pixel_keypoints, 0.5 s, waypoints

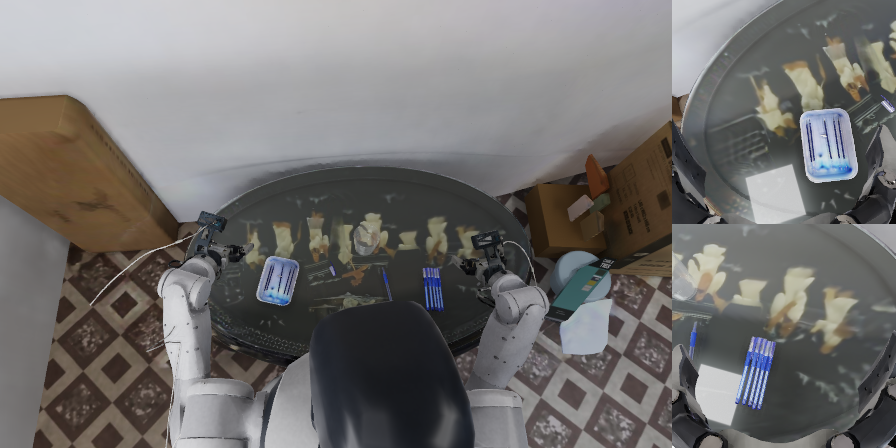R 394 78 1198, -20 -48 85, 97 -21 11, 126. L -293 40 1170, 24 -46 85, 96 25 -14, 126. Camera 1379, 2 -41 -91

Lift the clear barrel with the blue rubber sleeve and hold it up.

R637578520605555528628546521
